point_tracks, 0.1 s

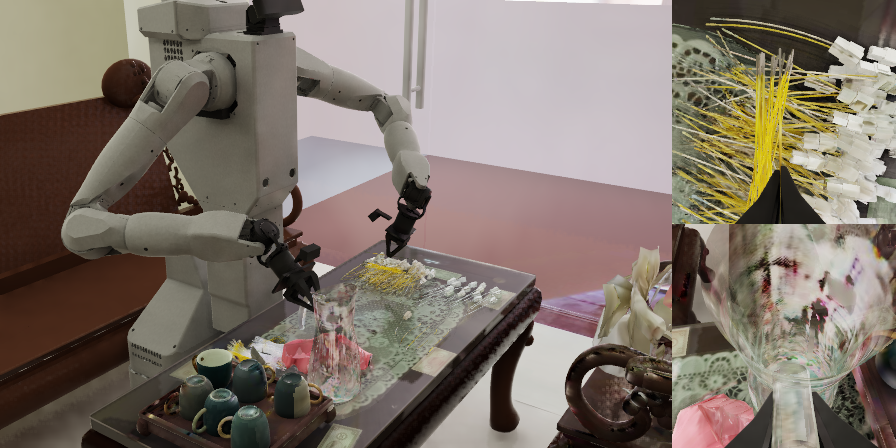R -41 183 1605, 62 72 -32, -66 25 -71, 19. L 161 89 2171, -34 82 46, 42 -31 85, 1. Camera 912, 0 -94 -34
0: (285.0, 266.6, 1.643)
1: (323.4, 303.5, 1.619)
2: (311.3, 309.5, 1.591)
10: (405.4, 220.7, 2.115)
11: (391.1, 252.4, 2.180)
12: (388.6, 254.8, 2.162)

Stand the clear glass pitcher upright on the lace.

0: (285.1, 266.6, 1.643)
1: (320.5, 305.0, 1.612)
2: (314.4, 308.0, 1.598)
10: (407.0, 228.0, 2.137)
11: (393.1, 259.0, 2.203)
12: (390.5, 261.3, 2.186)
